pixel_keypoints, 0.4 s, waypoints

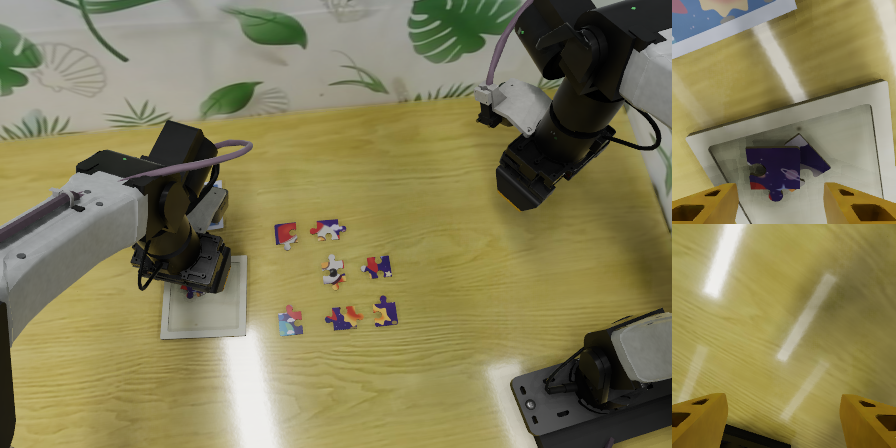R 236 -54 690, 0 40 91, 75 -61 27, 55. L -184 64 755, 0 40 92, 97 21 -9, 42. Camera 753, 0 -40 -92

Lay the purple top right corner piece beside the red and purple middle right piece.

R736347500676463499720403501 L335526522379585518338571517
